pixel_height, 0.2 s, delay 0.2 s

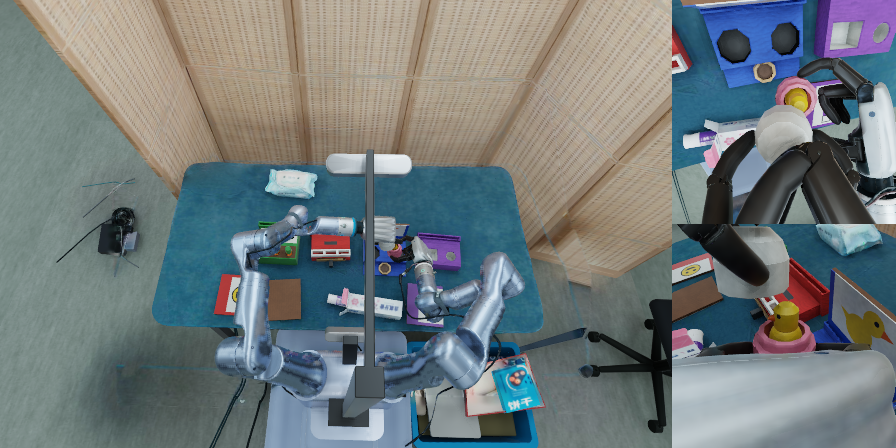R 205 1209 536, -84 45 32, 42 16 89, 49, tips -10 92 122, -25 130 144, -25 80 84, -39 82 69, -57 80 62. L 167 1145 538, 24 94 -26, 95 -28 -12, 49, tips 30 88 123, 57 127 143, 46 80 85, 53 84 62, 67 80 48. Camera 1366, 0 88 47, 100 0 0

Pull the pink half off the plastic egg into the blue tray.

R398247146508535496489t500500500 L386242222500500500489t500500500i500500500
